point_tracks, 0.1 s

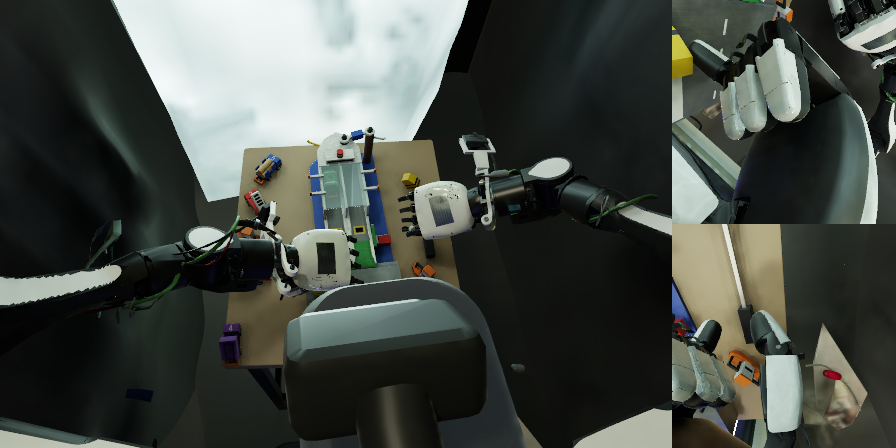R 182 2 822, 0 65 76, 100 -6 6, 30, tips 43 101 66, 46 45 72, 22 75 5, 35 74 -9, 46 75 -28. L -31 102 745, 7 77 64, 99 -15 6, 18, tips 40 -96 71, 39 -51 72, 22 -73 14, 35 -74 -2, 50 -73 -16. Camera 765, 1 -51 -86
0: (443.3, 179.5, 0.731)
1: (418.2, 226.0, 0.821)
2: (444.1, 224.4, 0.824)
3: (0.043, 0.101, 0.066)
4: (0.046, 0.045, 0.072)
5: (0.022, 0.075, 0.005)
6: (0.035, 0.074, -0.009)
7: (0.046, 0.075, -0.028)
10: (310.4, 230.3, 0.669)
11: (329.1, 281.2, 0.746)
12: (307.2, 284.7, 0.744)
13: (0.040, -0.096, 0.071)
14: (0.039, -0.051, 0.072)
15: (0.022, -0.073, 0.014)
16: (0.035, -0.074, -0.002)
17: (0.050, -0.073, -0.016)

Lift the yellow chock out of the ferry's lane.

0: (442.5, 186.6, 0.748)
1: (416.7, 231.1, 0.839)
2: (444.5, 229.6, 0.841)
4: (0.046, 0.046, 0.072)
10: (311.1, 229.3, 0.667)
11: (331.9, 280.0, 0.745)
12: (304.3, 284.2, 0.742)
14: (0.039, -0.050, 0.073)
